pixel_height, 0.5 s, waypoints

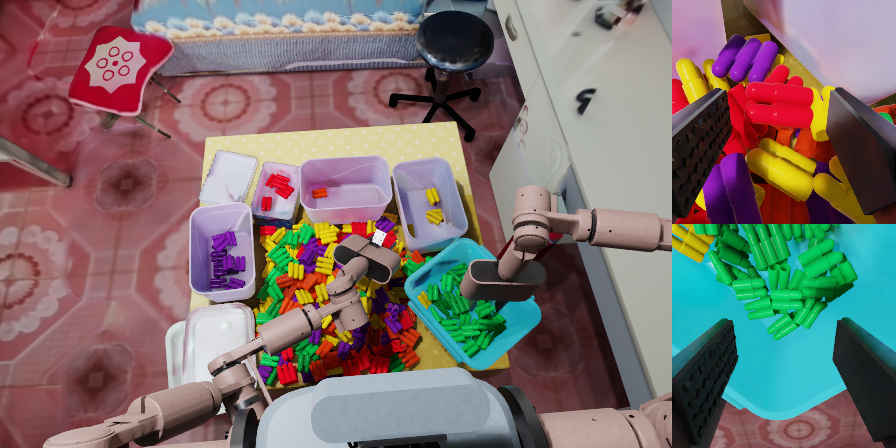R 328 1104 336, 0 100 -7, 100 0 -4, 53. L 114 1221 547, 37 69 62, 88 -4 -48, 51. Camera 1297, -1 90 44, 100 1 0

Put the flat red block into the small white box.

R485305193500500500499 L385239070500500500501
